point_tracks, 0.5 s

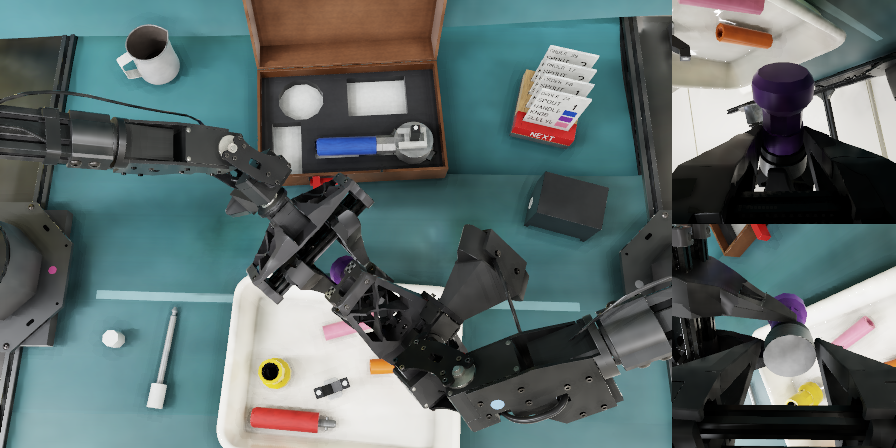R 35 76 641, -34 -28 90, 70 56 44, 42. L 22 64 665, 65 64 42, 69 -72 3, 28. Camera 792, -2 -30 -95
0: (419.6, 345.2, 0.533)
1: (348.4, 279.4, 0.628)
2: (386.8, 308.3, 0.655)
10: (281.9, 212.5, 0.615)
11: (370.0, 265.5, 0.665)
12: (340.4, 296.8, 0.664)

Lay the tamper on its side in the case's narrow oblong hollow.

0: (433.8, 369.4, 0.502)
1: (346.4, 297.9, 0.591)
2: (391.8, 330.9, 0.624)
10: (283.6, 208.3, 0.615)
11: (363.3, 270.1, 0.665)
12: (351.2, 283.1, 0.665)
